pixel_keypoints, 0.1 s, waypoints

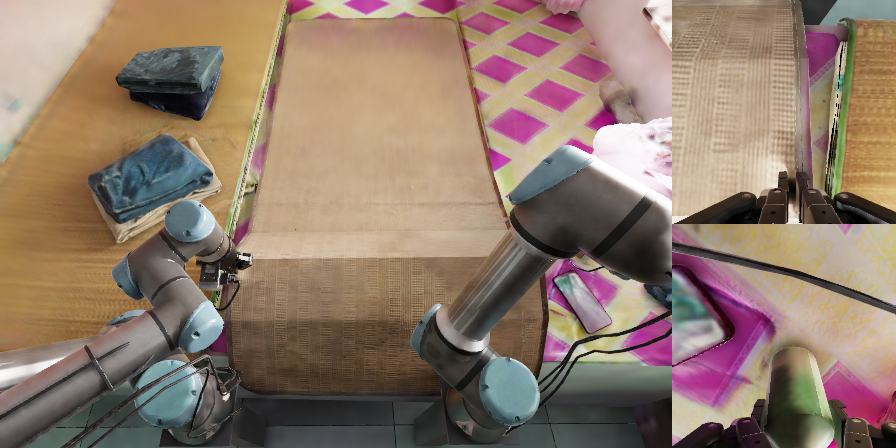R 731 52 1119, 50 51 70, 12 -84 53, 54. L -254 110 976, 1 38 92, -100 -1 2, 9. Camera 1053, -1 -54 -84

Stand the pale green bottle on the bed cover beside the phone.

R753497504756537513754521494 L384544500394566500402566500
